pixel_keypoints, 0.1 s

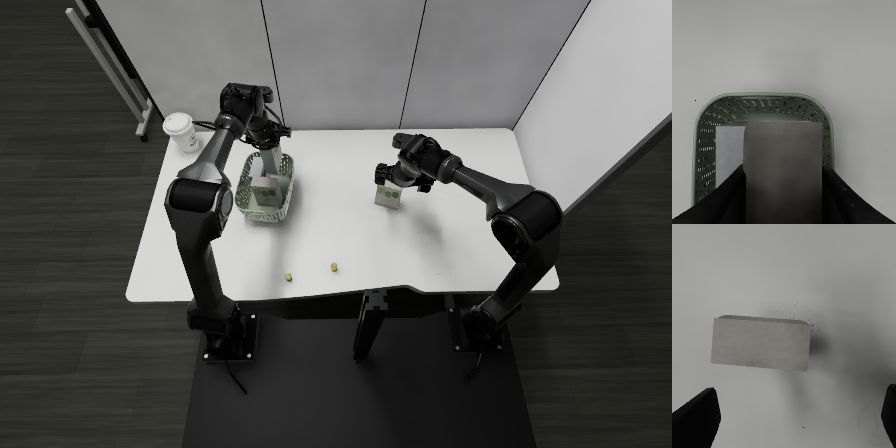R 176 -109 943, 10 15 98, 97 19 -12, 88. L -180 -222 943, 5 17 98, 99 10 -7, 36. Camera 934, -1 -48 -88

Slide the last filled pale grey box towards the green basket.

R588432470556446471600450479 L421346500443377501425375500
